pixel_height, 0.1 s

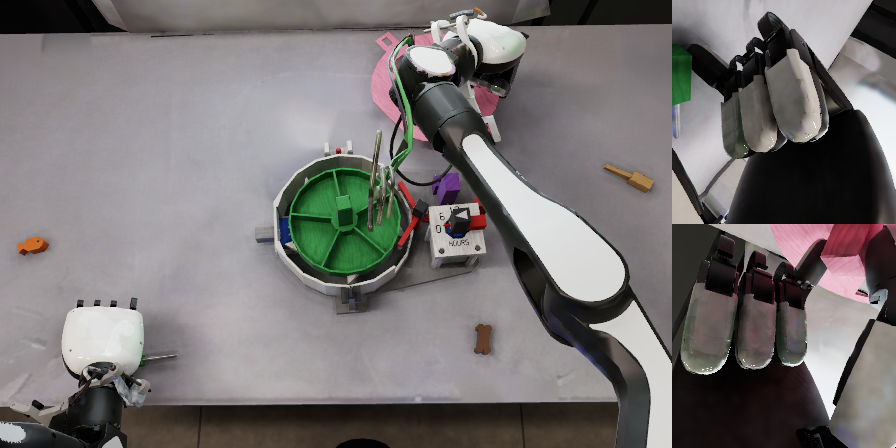R 151 784 476, -25 94 22, -77 -5 -64, 23, tips 32 94 73, 37 48 77, 25 72 2, 41 69 -11, 56 66 -23. L -330 846 97, 16 99 2, -14 0 99, 14, tips 29 -93 71, 31 -56 77, 11 -76 7, 25 -76 -5, 41 -76 -18. Camera 856, -3 94 33, 100 3 0

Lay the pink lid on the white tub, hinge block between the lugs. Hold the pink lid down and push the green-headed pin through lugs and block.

R458085094502495501477 L119363010500500500486t500500500
